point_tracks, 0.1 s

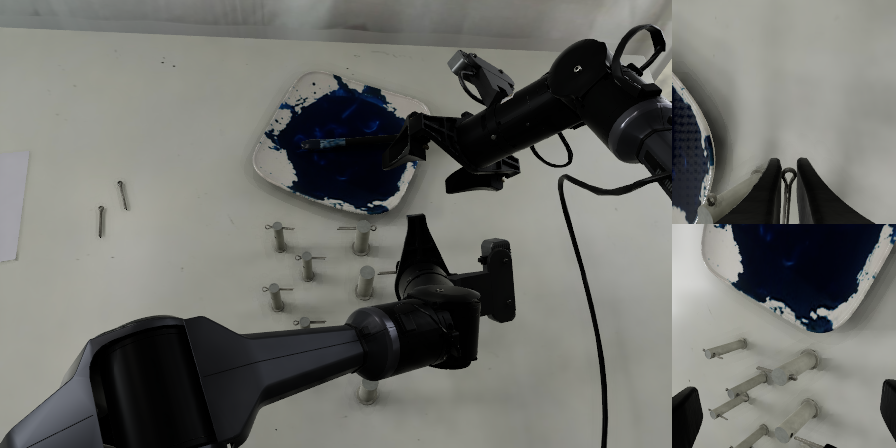R 109 -66 686, -59 31 75, 81 24 54, 99. L 103 62 709, 3 -12 99, 12 99 12, 7. Camera 716, 2 -49 -87
0: (503.8, 127.9, 0.596)
1: (387.8, 155.4, 0.654)
2: (457.5, 183.9, 0.718)
10: (430.2, 296.5, 0.590)
11: (418.0, 283.1, 0.711)
12: (415.9, 262.4, 0.708)

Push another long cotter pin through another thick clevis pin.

0: (503.9, 127.9, 0.596)
1: (387.5, 155.2, 0.654)
2: (457.8, 184.1, 0.718)
10: (427.8, 296.5, 0.590)
11: (416.3, 281.3, 0.711)
12: (414.5, 264.2, 0.708)
